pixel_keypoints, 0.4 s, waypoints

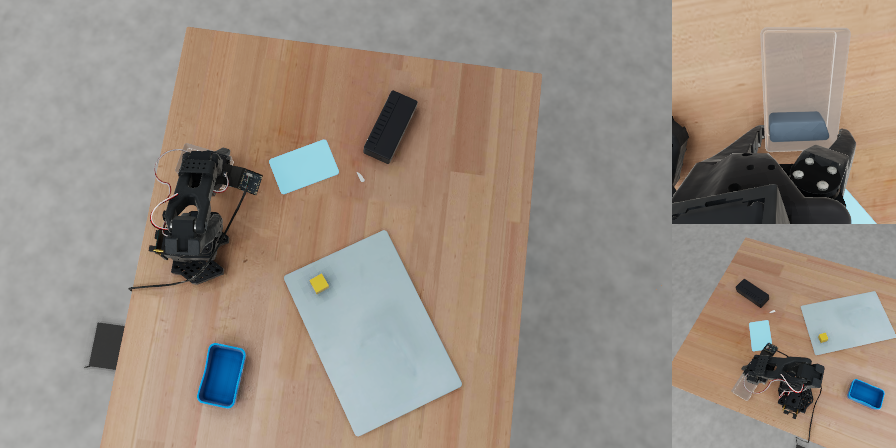R -204 -82 1327, 1 16 99, 29 -95 15, 57. Camera 1292, 0 -23 -97

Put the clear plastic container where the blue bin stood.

R371395486377452486388405487
